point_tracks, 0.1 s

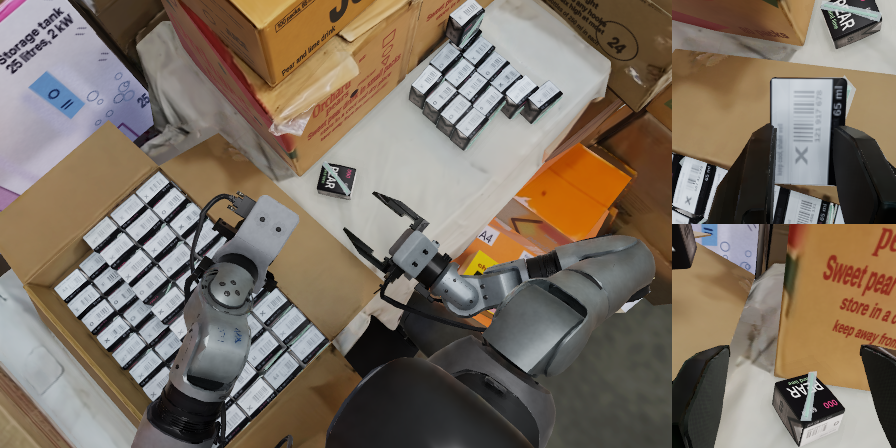R 41 -12 737, -76 -63 18, 64 -77 1, 59. L -94 5 673, 15 -46 88, 82 55 15, 23. Camera 854, 0 -19 -98
0: (432.5, 270.4, 0.716)
1: (347.2, 236.8, 0.737)
2: (383.0, 193.8, 0.737)
10: (232.4, 279.1, 0.568)
11: (276.7, 236.8, 0.677)
12: (248.4, 218.2, 0.670)

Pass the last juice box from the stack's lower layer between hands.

0: (471.9, 254.4, 0.726)
1: (389.3, 215.7, 0.749)
2: (428.2, 176.6, 0.754)
10: (201.7, 307.0, 0.558)
11: (253.8, 264.4, 0.667)
12: (229.5, 246.7, 0.663)
